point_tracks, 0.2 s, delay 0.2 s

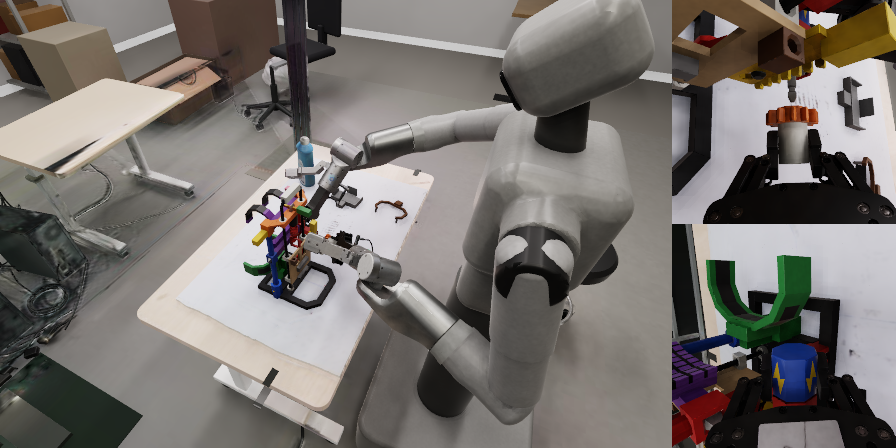R -104 12 1061, -55 83 11, 30 7 95, 32. L -6 55 1019, -40 -18 90, 33 -94 -4, 22. Camera 844, 0 -72 -69
0: (322.6, 193.4, 1.048)
1: (296.6, 227.6, 1.036)
2: (303.6, 228.7, 1.086)
10: (353.2, 254.7, 0.911)
11: (336.4, 236.7, 1.018)
12: (331.5, 250.8, 1.020)

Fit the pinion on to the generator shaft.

0: (322.6, 193.4, 1.048)
1: (297.2, 227.7, 1.041)
2: (303.0, 228.6, 1.081)
10: (351.8, 254.1, 0.912)
11: (333.9, 239.8, 1.020)
12: (331.5, 246.6, 1.020)
